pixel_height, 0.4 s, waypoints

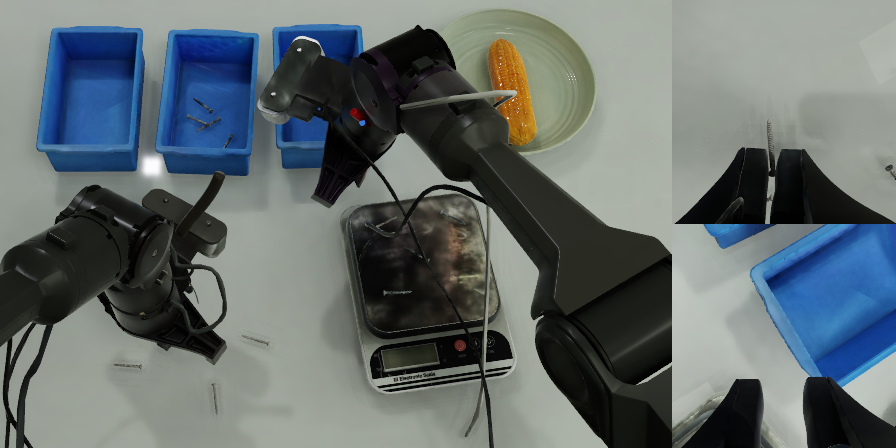R 42 762 433, -15 96 25, 45 -16 88, 19. L -135 827 266, 0 100 -1, 84 -1 -55, 3. Camera 856, 4 91 42, 100 -4 0

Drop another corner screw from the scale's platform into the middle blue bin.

R455204078473505484512 L155327032500500501497
